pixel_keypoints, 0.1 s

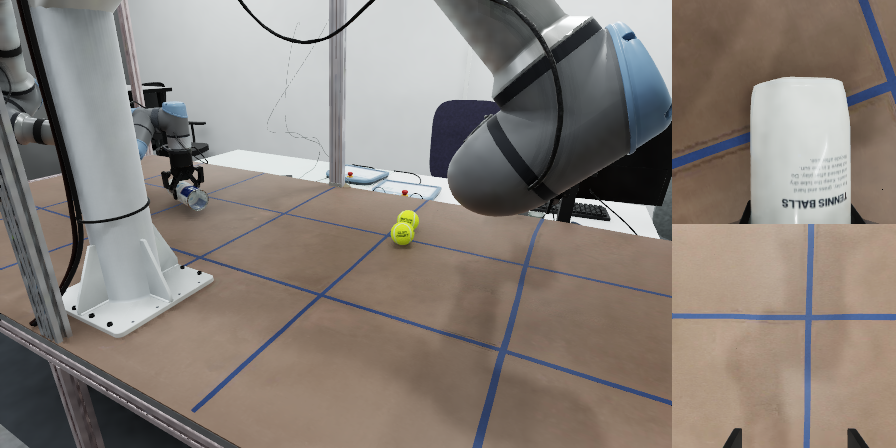R 443 -34 949, -8 93 36, 88 24 -41, 87. L -541 -101 1470, -2 92 38, 75 -24 62, 73. Camera 520, 1 -93 -38

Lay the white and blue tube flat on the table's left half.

L336403536347448524333452545
